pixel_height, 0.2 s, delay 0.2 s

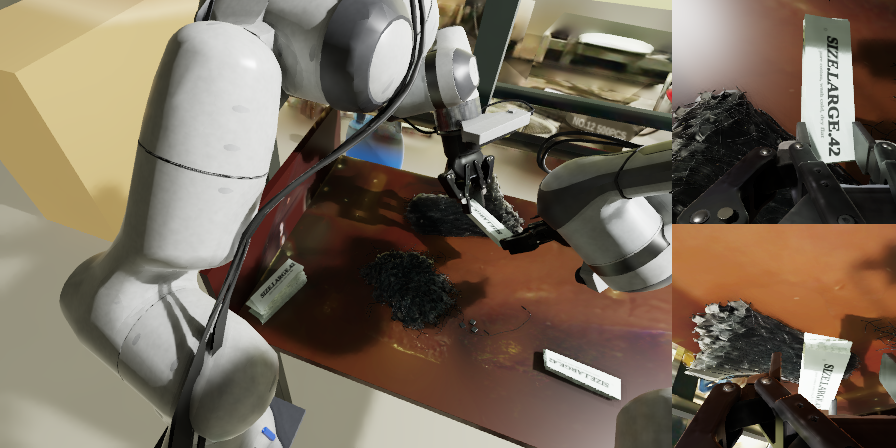R 343 614 512, -28 83 48, -86 0 -50, 72. L 283 630 611, 26 84 -47, -84 -4 -54, 35. Camera 731, -1 75 66, 100 1 0

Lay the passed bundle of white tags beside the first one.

R507235101500498501499 L473205102500500500465
